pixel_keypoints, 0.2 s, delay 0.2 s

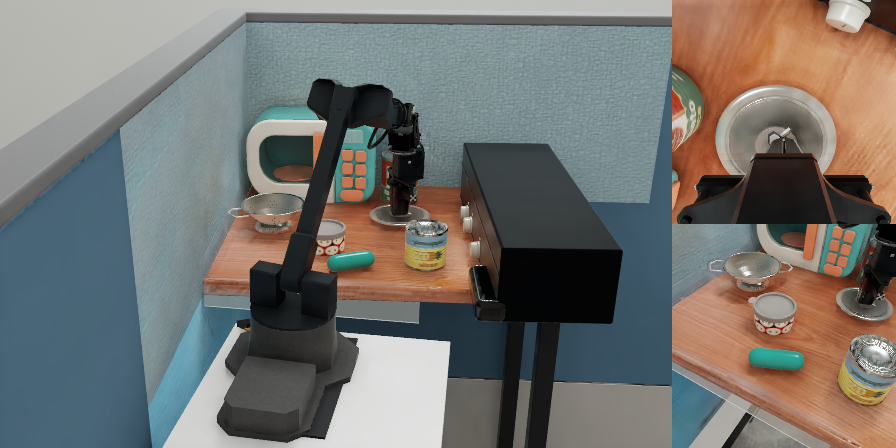R 107 -27 1366, -1 94 35, 31 33 -89, 2. Camera 512, 0 -93 -37

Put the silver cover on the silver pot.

R567328486563432486567436489
